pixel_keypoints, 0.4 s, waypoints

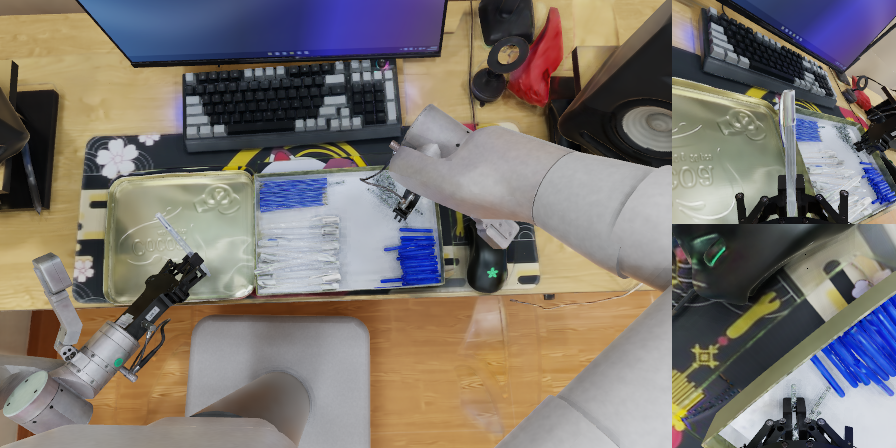R 127 -33 784, 1 25 97, -62 76 -19, 4. L -220 57 699, 53 -69 50, 73 6 -69, 8. Camera 768, -1 -23 -97

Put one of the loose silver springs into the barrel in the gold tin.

R590421449580452457573465458 L299649500361557504354555496
